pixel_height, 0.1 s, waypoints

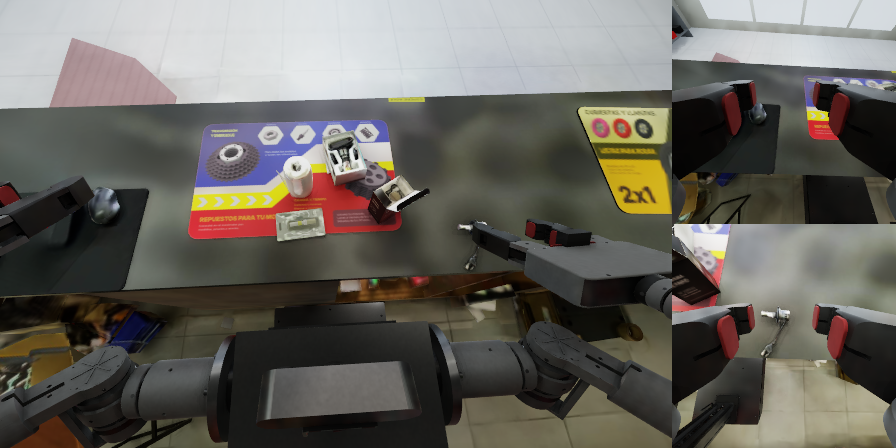R 413 583 211, -2 82 58, 100 -3 8, 106. L -508 431 222, -4 60 80, 100 0 5, 106. Base. Camera 704, 2 93 36, 100 -2 0

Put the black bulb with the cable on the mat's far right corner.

R493233097489503503500 L043191273 B500500500
